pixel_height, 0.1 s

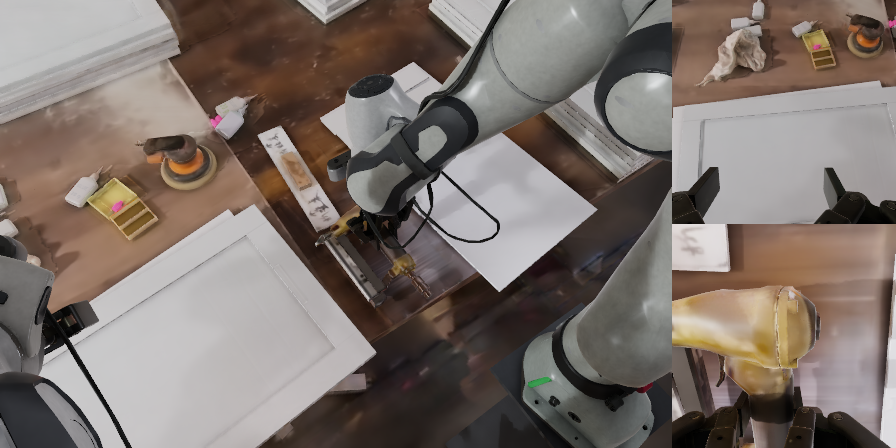R 94 917 493, 14 97 -19, 85 -1 53, 36. L -331 575 179, -26 89 39, 84 1 54, 87. Camera 962, 0 87 50, 100 0 0

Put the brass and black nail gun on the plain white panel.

R385229085502500503464
